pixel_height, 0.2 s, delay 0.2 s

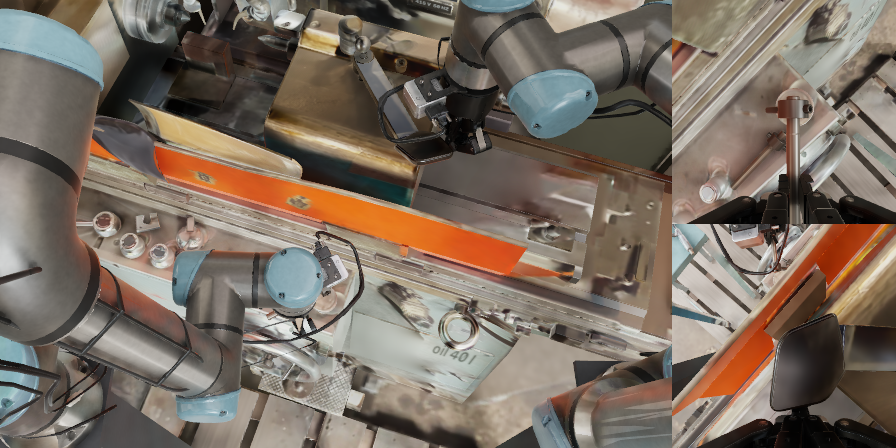R 176 809 519, 0 100 0, -40 0 92, 0. L -68 1088 369, -8 98 20, 47 21 -86, 12. Camera 1315, 1 90 43, 100 -1 0

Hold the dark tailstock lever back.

R452145506500500500500 L272306198505509507489
